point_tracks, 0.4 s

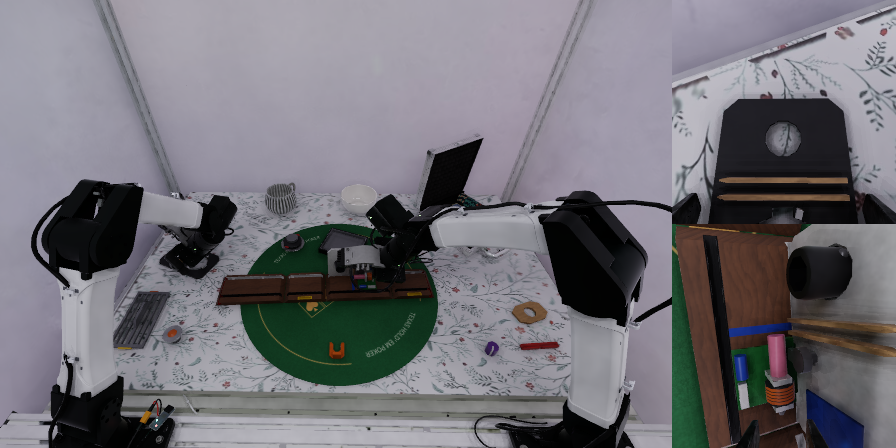R 99 116 776, -25 45 86, 0 -89 46, 28. L -413 87 876, -64 35 68, 42 -59 69, 94. Camera 655, 0 -76 -65
0: (396.7, 253.3, 0.673)
1: (376.7, 280.6, 0.765)
2: (375.7, 262.0, 0.787)
10: (202.6, 241.9, 0.794)
11: (201.9, 242.3, 0.916)
12: (171.2, 269.3, 0.837)

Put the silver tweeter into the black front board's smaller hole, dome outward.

0: (396.7, 253.3, 0.673)
1: (376.7, 280.5, 0.765)
2: (375.7, 262.2, 0.787)
10: (202.9, 242.1, 0.796)
11: (202.5, 242.6, 0.917)
12: (172.0, 269.8, 0.838)
